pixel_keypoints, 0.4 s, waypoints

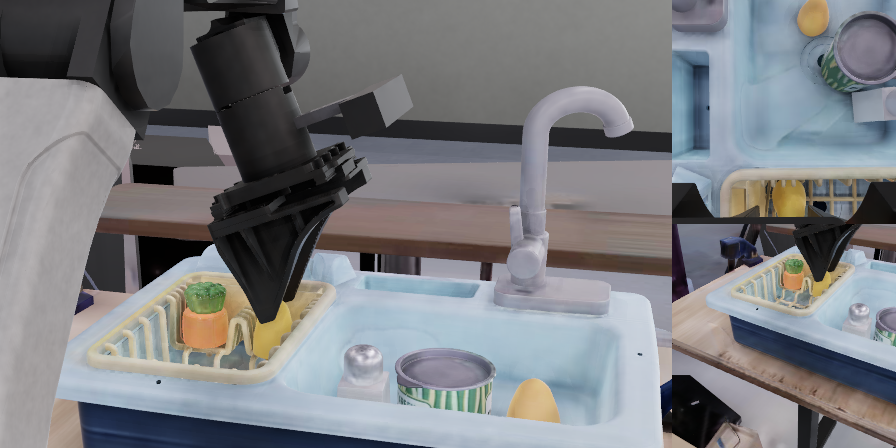R -48 55 765, 36 92 16, -27 26 -93, 41. Camera 356, 0 -96 -28

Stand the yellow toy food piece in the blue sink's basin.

R375411501445615496421652501
